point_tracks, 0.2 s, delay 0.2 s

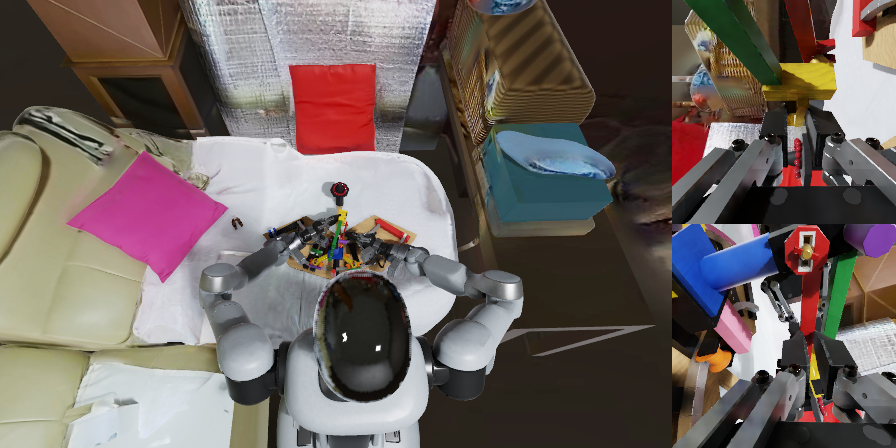R 40 39 1368, -89 -36 29, 6 -72 -69, 10. L 11 -29 1413, 83 -49 28, 0 50 87, 16. Camera 1396, -1 -47 -88
0: (374.3, 245.6, 1.332)
1: (345.9, 236.7, 1.378)
2: (346.5, 231.3, 1.357)
10: (313.6, 231.5, 1.380)
11: (338.7, 219.1, 1.428)
12: (338.7, 214.5, 1.397)

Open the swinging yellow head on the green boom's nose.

0: (374.3, 245.7, 1.333)
1: (345.9, 236.5, 1.376)
2: (346.3, 232.8, 1.363)
10: (313.7, 231.5, 1.379)
11: (338.8, 218.1, 1.421)
12: (338.9, 215.6, 1.404)
